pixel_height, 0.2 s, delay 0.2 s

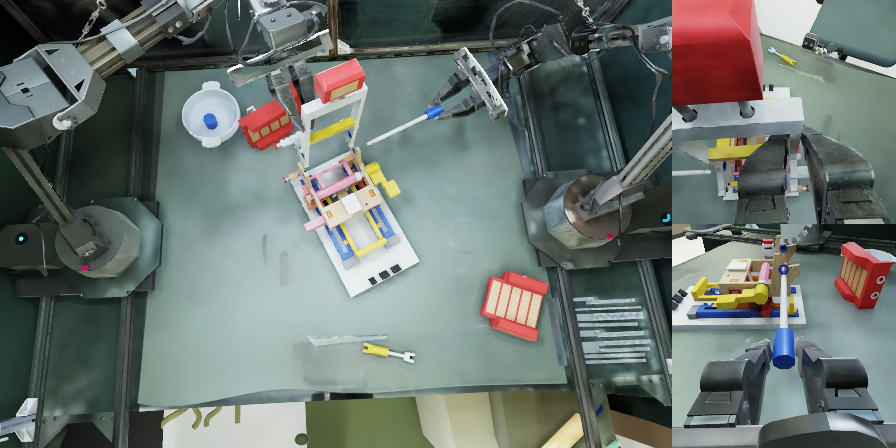R 191 751 429, -83 35 -43, -45 1 89, 18. L -51 577 309, 35 54 -77, -88 -9 -47, 8. Camera 861, -1 97 26, 100 1 0

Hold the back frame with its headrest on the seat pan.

R436111111500500500482 L306128266497501501492
